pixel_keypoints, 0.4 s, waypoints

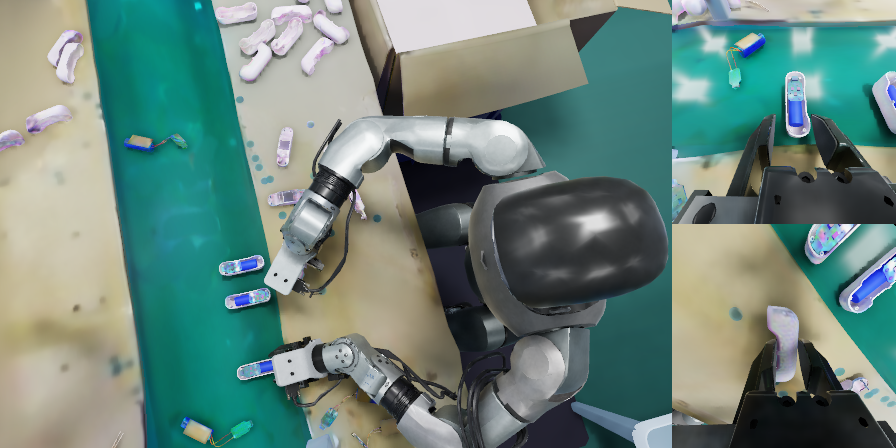R -66 68 838, -9 36 93, -86 -50 12, 21. L -112 266 805, -80 30 51, -22 -95 22, 40. Camera 864, 0 -22 -98

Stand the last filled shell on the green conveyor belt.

R456501459462560449453550450 L498687451438669451446728454
